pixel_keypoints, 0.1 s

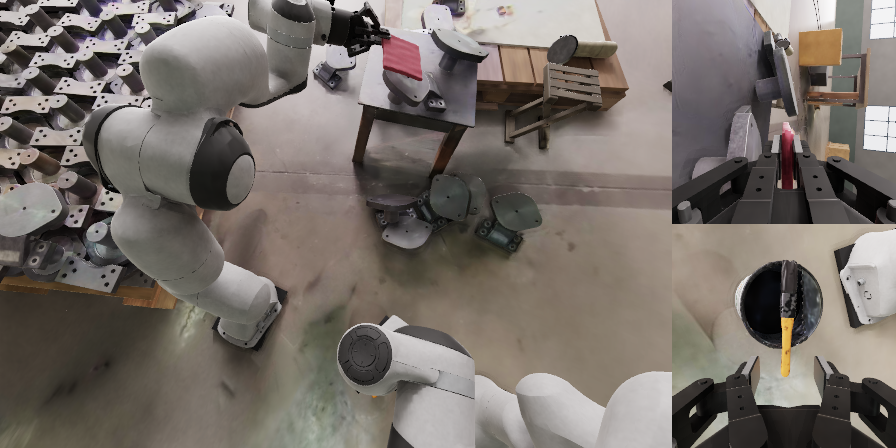R 110 332 604, 23 52 82, 69 50 -52, 47. L 120 -487 706, 93 -5 36, 31 -36 -88, 9. Camera 960, 0 -34 -94

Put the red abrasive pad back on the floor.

R544714500539707497560737503 L487213458534224462531236453
